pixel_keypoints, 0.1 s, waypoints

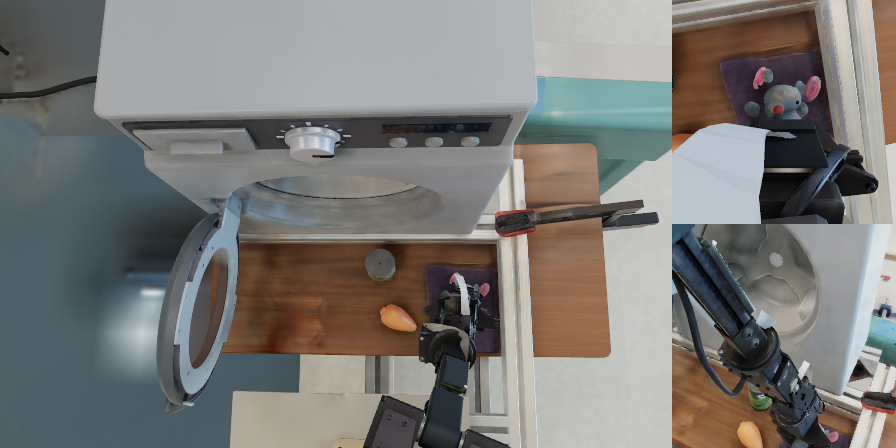R 177 127 853, 25 4 97, 95 16 -25, 31. Camera 927, -10 -21 -97

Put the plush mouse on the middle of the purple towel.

R621653520615635515637641520
